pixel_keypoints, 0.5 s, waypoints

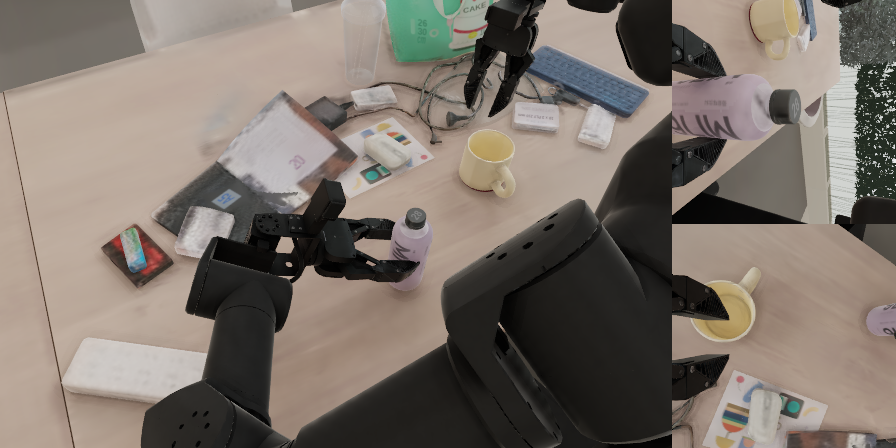R 265 -219 937, -18 77 61, -82 -46 33, 37. L 115 42 821, 92 5 39, 21 77 -60, 60. Camera 786, 0 -60 -80

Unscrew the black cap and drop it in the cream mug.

R635224399635332423597316419 L512475553574473588562450554
